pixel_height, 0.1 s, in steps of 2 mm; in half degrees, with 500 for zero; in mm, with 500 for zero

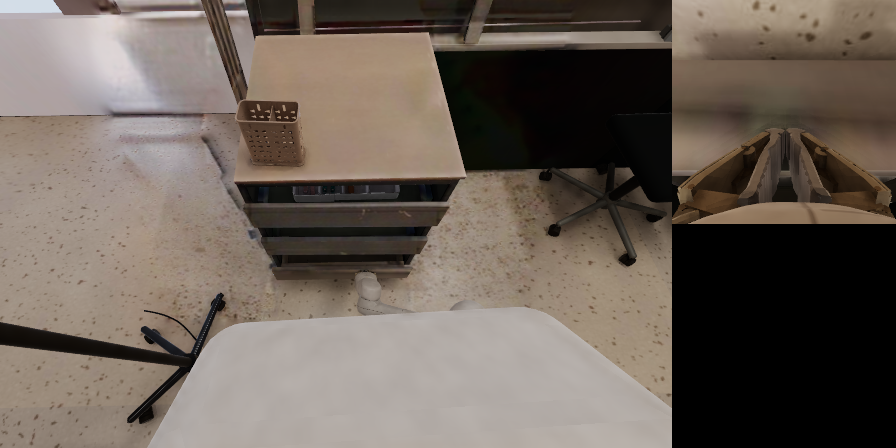R 123 1326 438, -1 80 61, -100 0 -2, 0. Camera 1454, 0 89 46, 100 0 0

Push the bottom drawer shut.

R364271065501500500500
